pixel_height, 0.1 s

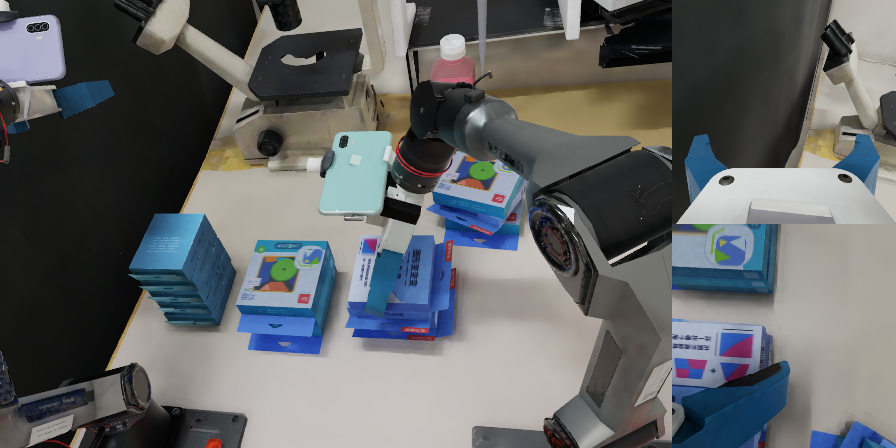R -77 679 508, -43 90 8, 17 0 99, 128. L -494 438 693, -11 49 87, 99 -4 15, 128. Camera 761, -16 74 66, 98 21 0

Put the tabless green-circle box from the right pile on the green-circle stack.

R390247115501516499501 L063104323500500500501
